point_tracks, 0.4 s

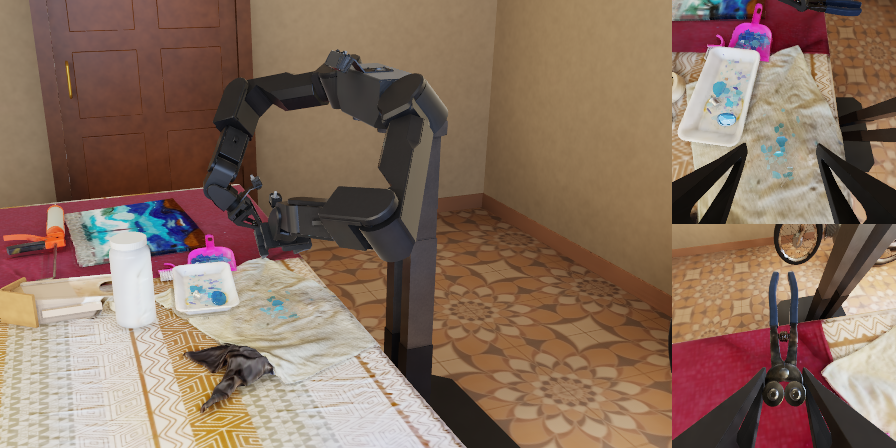R -226 0 2111, 70 61 38, 19 36 -91, 40. L -136 66 1735, -23 52 82, 93 -13 34, 77. Base. Camera 805, 0 -94 -34
0: (227.0, 198.2, 2.066)
1: (257.3, 220.1, 2.139)
2: (259.1, 227.7, 2.084)
10: (287.4, 225.5, 1.636)
11: (298.1, 248.9, 1.751)
12: (259.0, 254.6, 1.719)
base: (0.000, 0.000, 0.000)

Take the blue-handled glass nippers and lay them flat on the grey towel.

0: (226.4, 197.3, 2.034)
1: (257.9, 225.5, 2.068)
2: (256.6, 228.1, 2.049)
10: (287.5, 225.5, 1.636)
11: (298.3, 248.9, 1.752)
12: (258.7, 254.6, 1.718)
base: (0.000, 0.000, 0.001)
